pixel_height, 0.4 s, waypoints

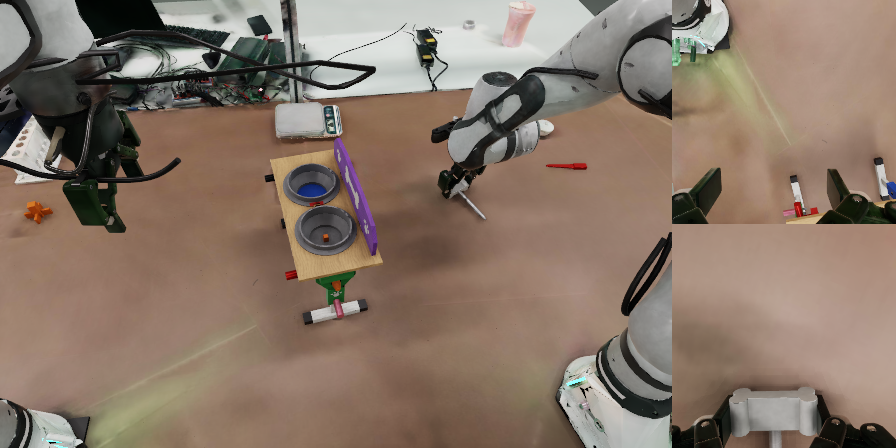R 317 847 783, -4 100 7, 86 0 51, 66. L -283 442 383, -1 100 0, -2 0 100, 88. Camera 857, 0 79 62, 100 0 0

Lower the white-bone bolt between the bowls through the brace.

R463151148502491509460 L155158416509538477446
